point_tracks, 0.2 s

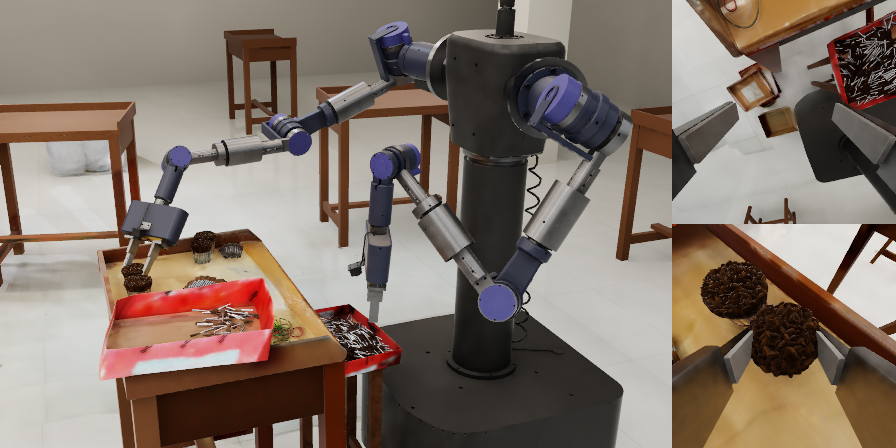R -483 111 1916, -29 91 -31, -91 -15 40, 50. L 77 173 1680, -6 94 34, 0 -34 94, 89. Camera 808, 0 -94 -34
0: (153.3, 224.8, 1.953)
1: (147.3, 272.6, 1.902)
2: (124.0, 267.5, 1.930)
10: (376.8, 253.4, 1.639)
11: (371.5, 294.9, 1.731)
12: (373.7, 317.7, 1.629)

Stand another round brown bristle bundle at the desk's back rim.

0: (153.7, 226.3, 1.955)
1: (140.7, 272.5, 1.913)
2: (131.3, 270.5, 1.924)
10: (376.9, 253.5, 1.643)
11: (371.7, 294.9, 1.736)
12: (374.2, 317.7, 1.633)
